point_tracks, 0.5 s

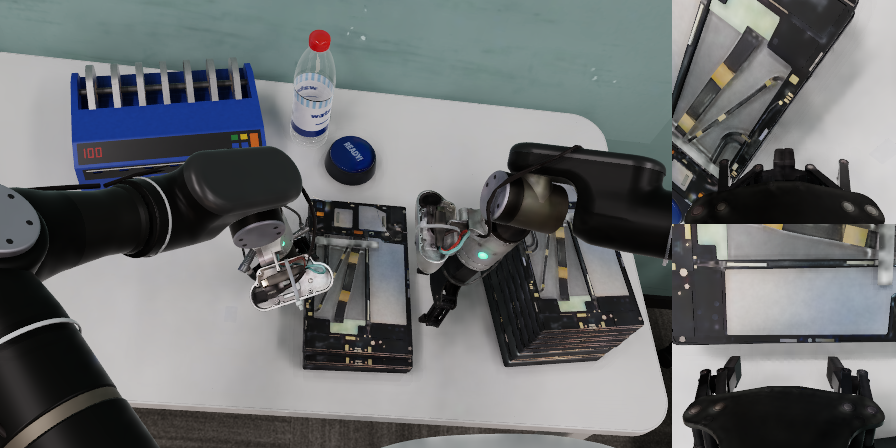R 129 99 984, -34 48 81, 2 -85 52, 70. L -66 71 982, 11 38 92, -83 54 -12, 0. Camera 932, 13 -52 -84
0: (468.1, 255.8, 0.887)
1: (427.9, 322.5, 0.960)
2: (425.1, 265.6, 1.007)
10: (273.5, 244.5, 0.872)
11: (283.9, 278.0, 0.981)
12: (295.7, 270.3, 0.983)

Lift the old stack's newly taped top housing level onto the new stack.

0: (465.3, 259.5, 0.895)
1: (425.9, 325.4, 0.969)
2: (423.3, 268.9, 1.016)
10: (274.0, 246.9, 0.876)
11: (284.3, 280.2, 0.984)
12: (296.1, 272.5, 0.987)
